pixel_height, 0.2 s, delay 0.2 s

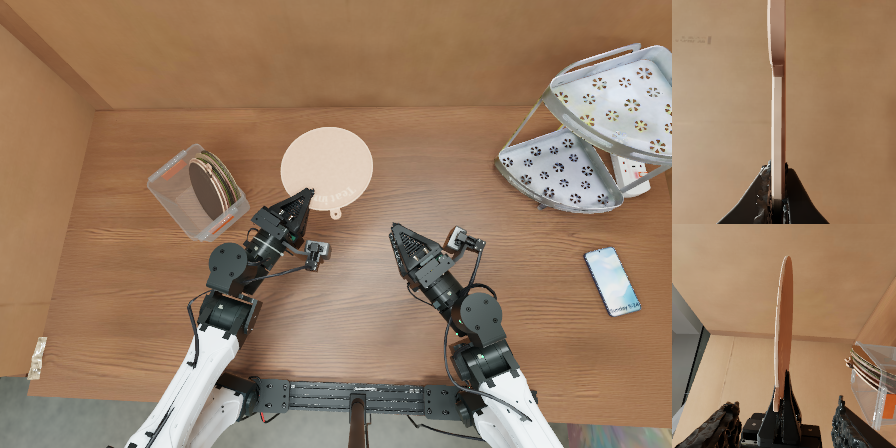R 65 633 156, -61 -4 79, -2 100 3, 44. L -95 623 228, 57 3 82, 3 100 -6, 4. Camera 945, -6 96 27, 100 6 0

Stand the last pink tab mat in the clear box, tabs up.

R410249295497496499501 L282171336472469475496
